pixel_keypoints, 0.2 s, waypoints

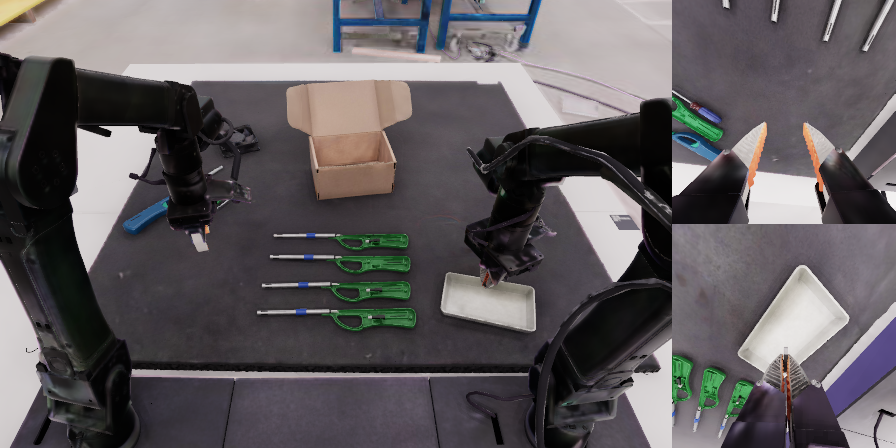R 249 89 703, 1 73 69, 43 62 -66, 5. L -230 17 747, 0 73 68, 18 67 -72, 40. Camera 623, -1 -73 -69

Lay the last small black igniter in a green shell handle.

R652486506630563500641572510 L351431500366535497369497503
